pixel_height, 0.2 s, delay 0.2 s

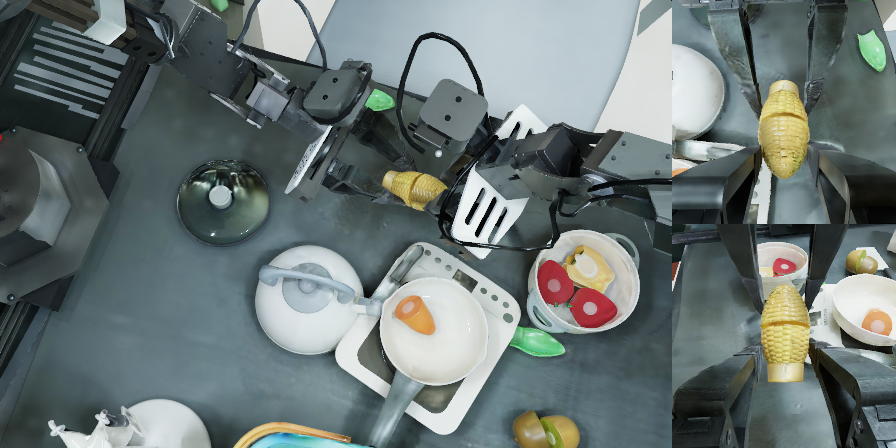R 77 676 277, 85 33 -42, -44 0 -90, 32. L 113 659 258, -46 85 25, 49 1 87, 31. Camera 783, 1 95 32, 100 -1 0

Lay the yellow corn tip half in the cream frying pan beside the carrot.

R391183099500500501468 L461205130499500499469
